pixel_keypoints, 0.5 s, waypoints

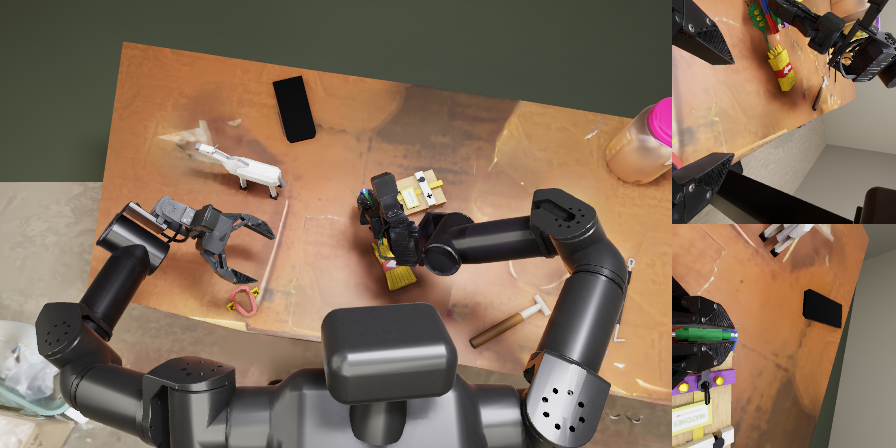R 76 -65 1334, -25 -40 88, 94 -32 12, 14. L -149 84 1224, 81 44 39, -34 89 -31, 99. Camera 1315, 1 -32 -95

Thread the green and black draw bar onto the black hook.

R547490500522467499541457501 L386522500422595499444519501
